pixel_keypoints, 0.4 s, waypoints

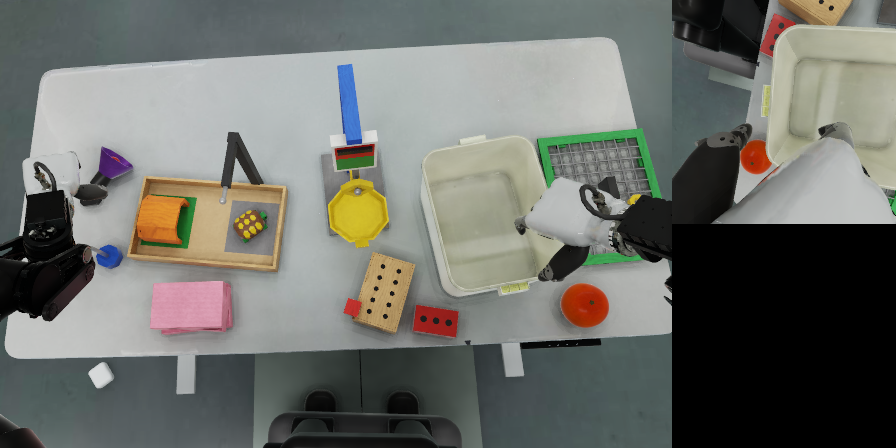R 293 39 743, -4 46 89, -26 -86 44, 60, tips 42 85 228, 50 164 224, 11 109 168, -6 123 161, -22 138 155. L -447 -73 940, 0 -1 100, -73 -68 -1, 52, tips -45 85 231, -54 157 229, -16 105 170, 1 120 164, 17 134 159. Camera 869, -5 -29 -96

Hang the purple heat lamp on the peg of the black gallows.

R743480500717577501694506499t500500500i500500500l500500500 L234434566250421555279452559m500500500
